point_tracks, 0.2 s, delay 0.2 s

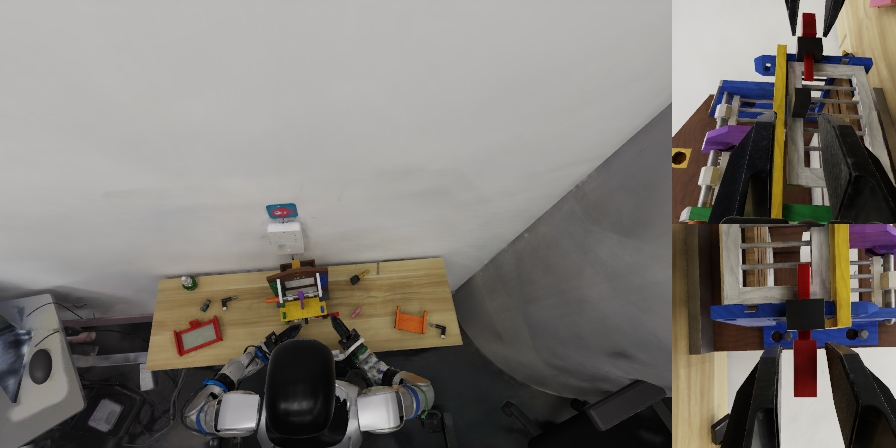R -7 286 1085, -63 -71 31, 3 -42 -91, 22. L -112 308 1060, 78 -55 28, -2 43 90, 21. Camera 1205, 2 -43 -90
0: (359.5, 351.1, 1.048)
1: (333.7, 319.7, 1.104)
2: (334.0, 317.1, 1.067)
10: (264.0, 354.8, 1.026)
11: (298.7, 329.3, 1.078)
12: (297.6, 327.0, 1.041)

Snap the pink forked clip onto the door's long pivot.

0: (360.5, 351.1, 1.047)
1: (334.7, 319.6, 1.104)
2: (334.9, 317.2, 1.065)
10: (264.0, 354.8, 1.026)
11: (298.7, 329.4, 1.079)
12: (297.6, 327.0, 1.041)
